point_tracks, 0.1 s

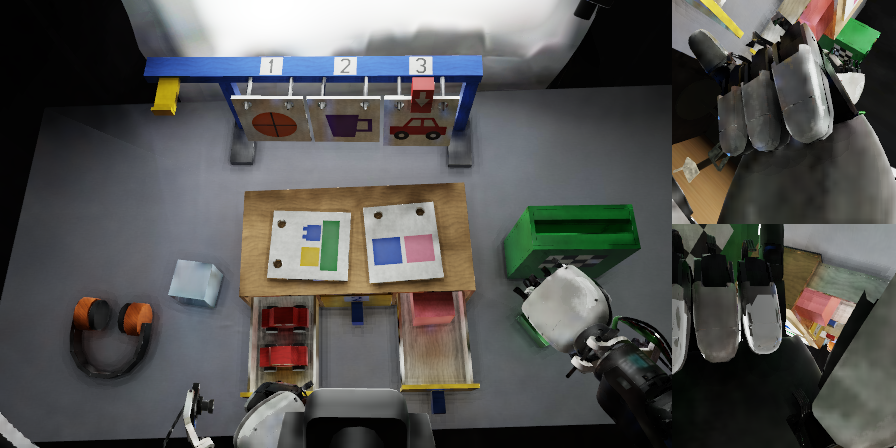R 331 139 775, -1 39 92, 49 80 -34, 81, tips 36 129 71, 40 21 79, 26 76 4, 40 74 -8, 53 73 -26. L -81 272 733, 16 48 86, 86 -50 12, 31, tips 36 -102 71, 36 -45 73, 20 -73 12, 33 -72 -2, 47 -71 -16. Camera 862, -7 -35 -93
0: (603.9, 298.2, 0.664)
1: (543.5, 290.8, 0.792)
2: (587.7, 351.2, 0.757)
3: (0.036, 0.129, 0.071)
4: (0.040, 0.021, 0.079)
5: (0.026, 0.076, 0.004)
6: (0.040, 0.074, -0.008)
7: (0.053, 0.073, -0.026)
10: (250.8, 406.3, 0.629)
11: (292.7, 412.3, 0.736)
12: (260.2, 432.8, 0.729)
13: (0.036, -0.102, 0.071)
14: (0.036, -0.045, 0.073)
15: (0.020, -0.073, 0.012)
16: (0.033, -0.072, -0.002)
17: (0.047, -0.071, -0.016)

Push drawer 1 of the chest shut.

0: (603.9, 298.4, 0.664)
1: (542.3, 289.5, 0.793)
2: (588.9, 353.0, 0.757)
3: (0.036, 0.128, 0.071)
4: (0.040, 0.022, 0.079)
10: (252.6, 404.4, 0.637)
11: (292.7, 411.2, 0.744)
12: (262.3, 430.3, 0.738)
